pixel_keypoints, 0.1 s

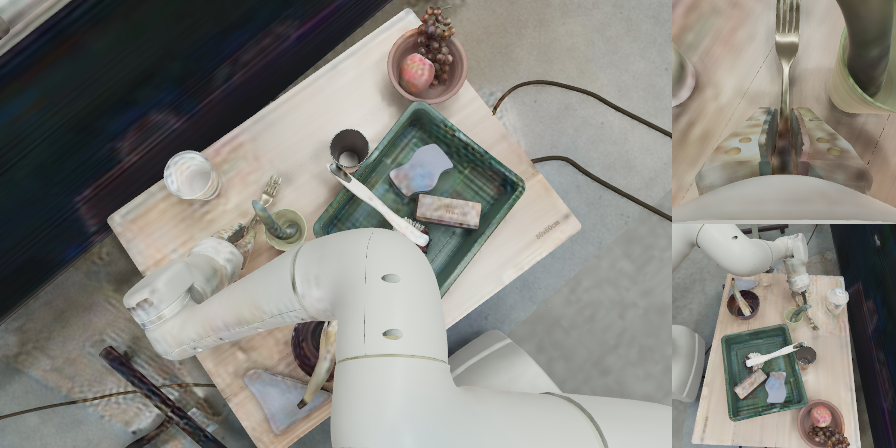R -181 19 856, 26 -42 87, 90 44 -5, 10. Camera 888, -1 -9 -100

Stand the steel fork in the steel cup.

R379558483405509485413516486
